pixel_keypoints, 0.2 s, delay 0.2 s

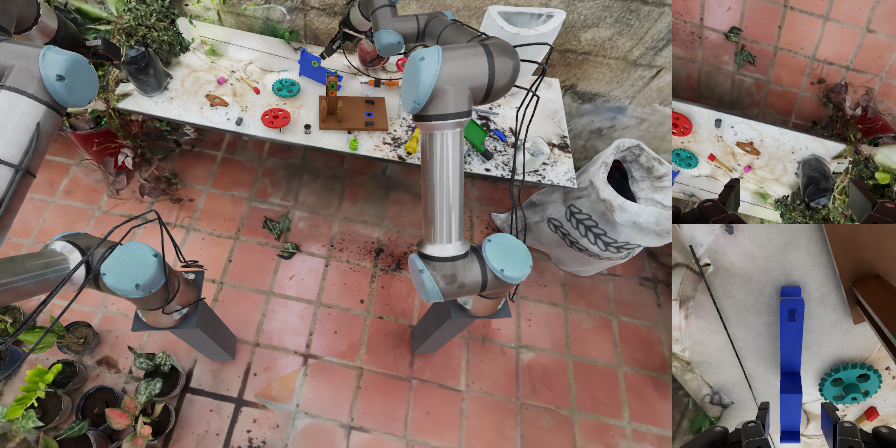R -31 -571 1256, -58 19 79, -41 77 -48, 45. L -511 -340 813, -3 -1 100, -100 5 -3, 88. Camera 944, 2 -50 -87

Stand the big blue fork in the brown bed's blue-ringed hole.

R503226534488246533478265530
